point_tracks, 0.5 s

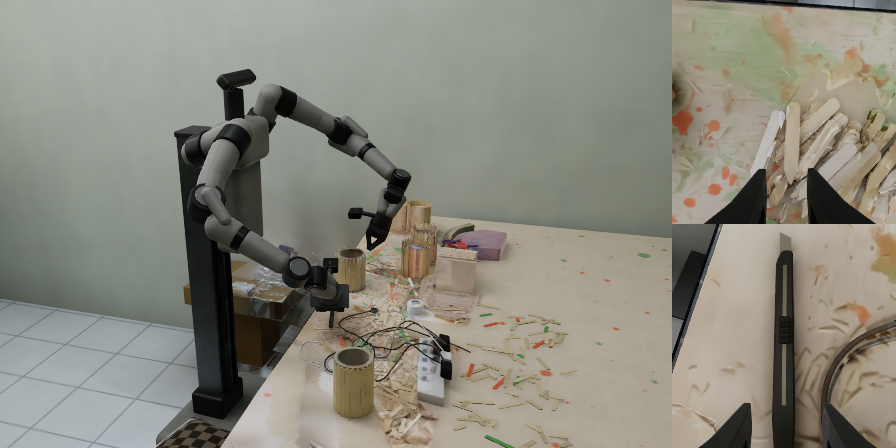R -13 232 1699, 4 50 87, 100 0 -5, 30. L 113 72 2010, -32 80 51, 23 -46 86, 17. Camera 857, 0 -94 -34
0: (329.1, 290.5, 1.595)
1: (322.2, 308.1, 1.700)
2: (340.2, 308.3, 1.698)
10: (384.1, 216.5, 1.948)
11: (371.8, 243.2, 2.026)
12: (369.7, 248.8, 1.994)

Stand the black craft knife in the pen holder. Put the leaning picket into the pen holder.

0: (329.0, 290.5, 1.595)
1: (322.1, 308.0, 1.700)
2: (340.4, 308.2, 1.698)
10: (386.4, 225.1, 1.966)
11: (373.7, 249.8, 2.048)
12: (371.1, 255.9, 2.016)
